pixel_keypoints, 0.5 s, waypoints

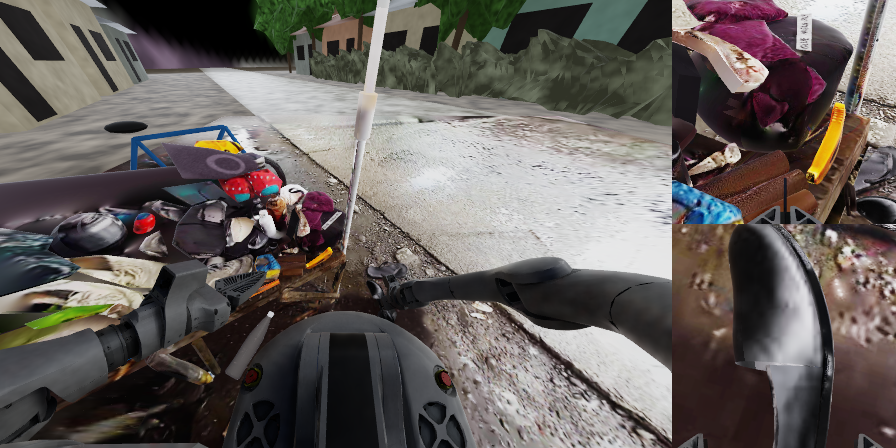R 229 384 920, -9 46 88, 97 -17 19, 67. L -192 134 481, 43 -12 89, 87 33 -38, 1. Base. Camera 967, 0 -75 -66

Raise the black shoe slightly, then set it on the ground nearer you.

R554613514536620512554613514 L378611500428580503424577497 B500500500
